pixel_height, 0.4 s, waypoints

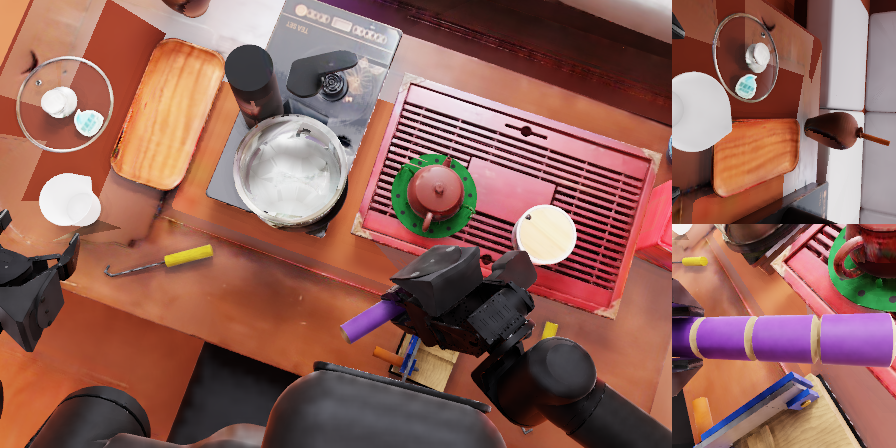R 88 1111 58, -50 86 11, 43 36 -83, 29. L -430 1131 184, 28 49 82, 95 0 -32, 103. Camera 1252, 0 99 16, 100 0 0

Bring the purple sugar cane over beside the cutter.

R326309122488501502471 L047221121500500501499
